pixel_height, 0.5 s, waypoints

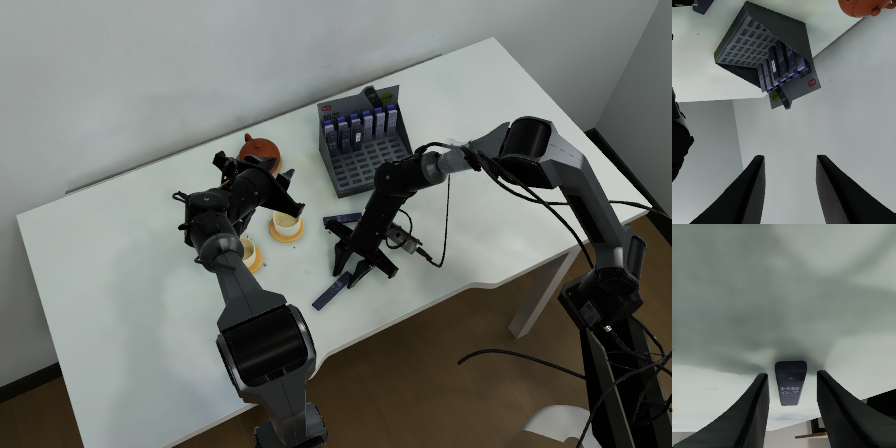R 23 1108 590, -41 80 -44, 74 0 -68, 31. L -93 865 661, 39 50 77, -83 -17 53, 31. Camera 1123, 0 84 54, 100 0 0

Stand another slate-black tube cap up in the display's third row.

R347276014500501500477 L279171259500500500501
